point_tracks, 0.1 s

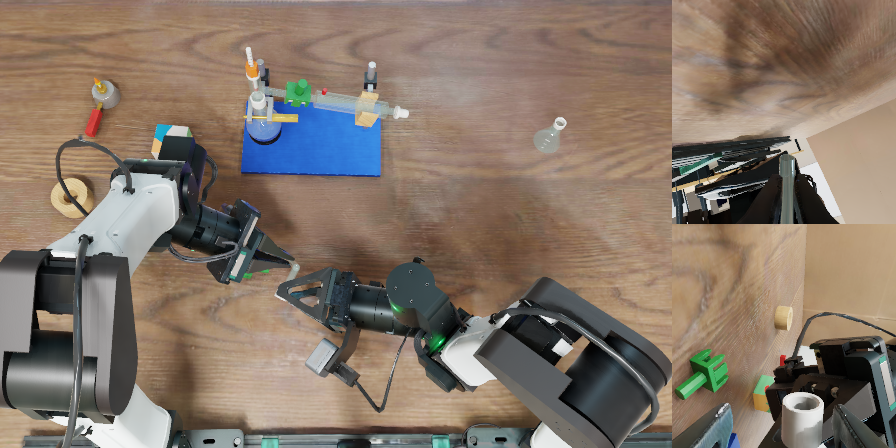R -59 94 808, -95 -13 28, -23 -34 -91, 48. L -70 49 831, 79 33 52, 43 -90 -8, 7. Camera 906, 1 -32 -95
0: (379.3, 309.6, 0.774)
1: (299.1, 300.4, 0.839)
2: (284.1, 288.4, 0.777)
10: (206.6, 230.8, 0.769)
11: (289.5, 250.6, 0.830)
12: (280.9, 268.5, 0.832)

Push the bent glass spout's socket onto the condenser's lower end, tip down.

0: (375.1, 305.0, 0.770)
1: (293.9, 295.1, 0.834)
2: (279.5, 282.9, 0.771)
10: (206.6, 230.8, 0.769)
11: (288.4, 253.0, 0.830)
12: (282.1, 266.0, 0.832)
